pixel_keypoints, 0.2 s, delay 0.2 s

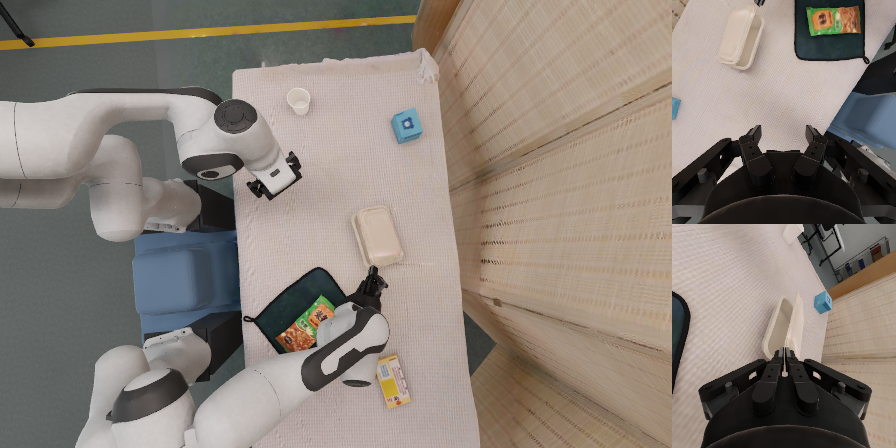R 112 146 1012, 19 -70 69, 61 -46 -64, 3. L -146 -105 887, 8 24 97, -80 60 -8, 69. Camera 1140, 1 -7 -100

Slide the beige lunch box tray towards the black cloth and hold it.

R547621465543572472546568480 L444416528449463519468430522
